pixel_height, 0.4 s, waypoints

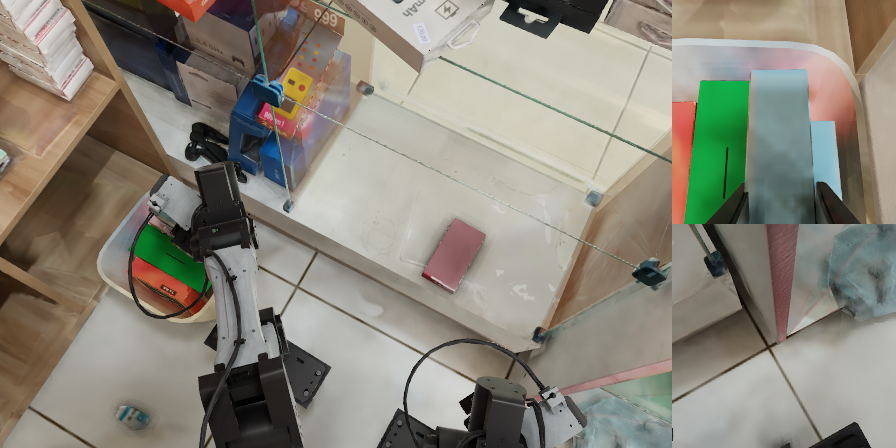R 259 894 36, 50 81 31, 54 -1 -84, 98. L -253 961 362, -58 73 35, 49 -3 87, 27. Camera 1065, 0 94 35, 100 0 0

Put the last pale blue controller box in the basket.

R522424171501499500500 L195239034499501499485
